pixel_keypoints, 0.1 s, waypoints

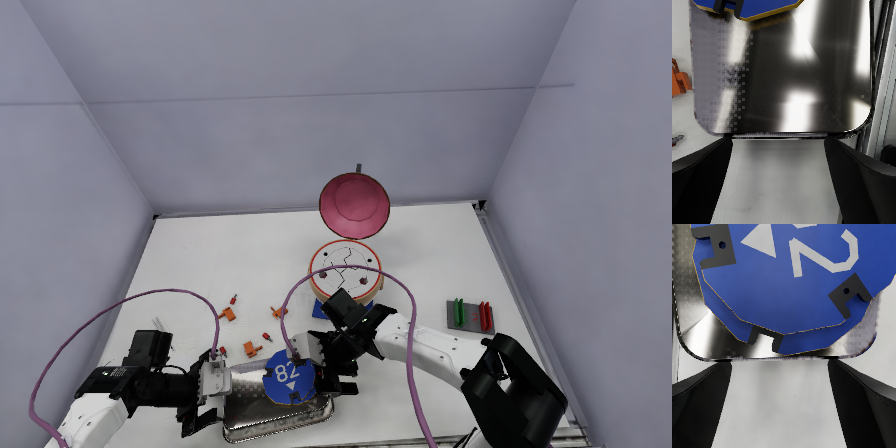R -17 342 766, -58 67 47, -23 -68 70, 80. L -250 374 729, 71 34 62, 20 74 -64, 80. Camera 878, -2 -65 -76

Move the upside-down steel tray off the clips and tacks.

R520686451487764447478689454 L350740491407781482408706480
